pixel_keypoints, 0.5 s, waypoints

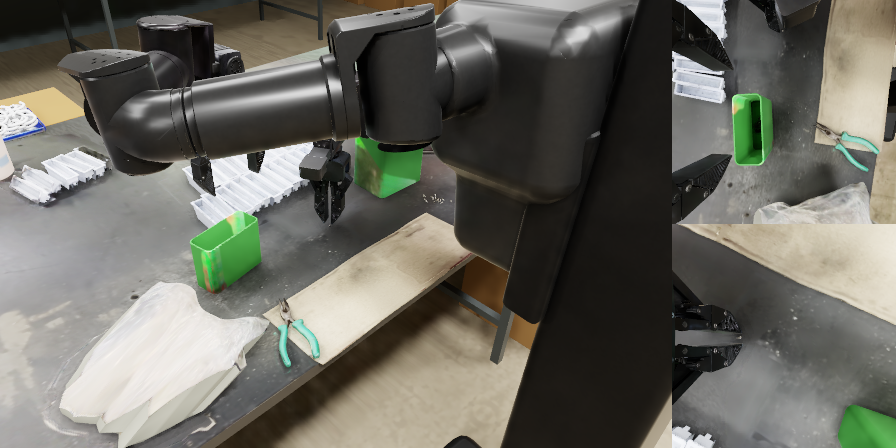R -15 -18 1248, -1 81 58, -95 -19 25, 13. L -197 -68 1037, 0 81 58, -64 45 -62, 103. Camera 740, 0 -81 -58

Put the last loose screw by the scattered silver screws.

R494431507498498507490496505 L391362499374466501421430498
